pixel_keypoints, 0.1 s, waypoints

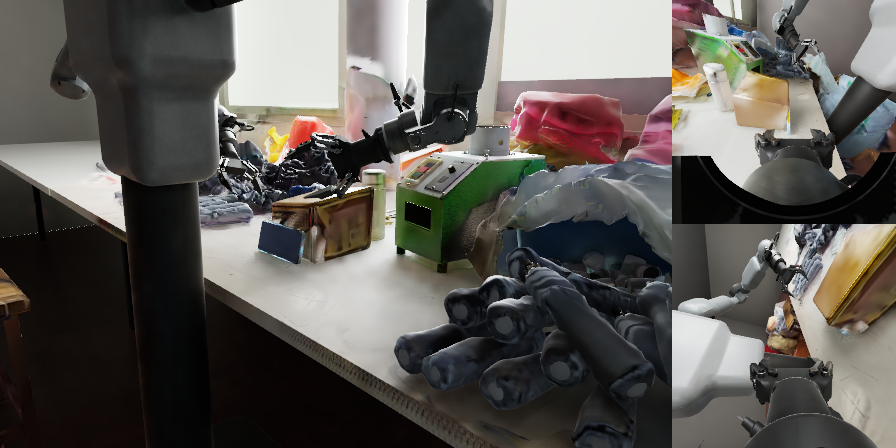R -75 -90 1004, -91 31 27, 40 83 40, 88. L -224 -81 1304, 44 71 -55, -73 -7 -68, 88. Camera 361, 0 -97 -24

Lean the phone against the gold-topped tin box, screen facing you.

done
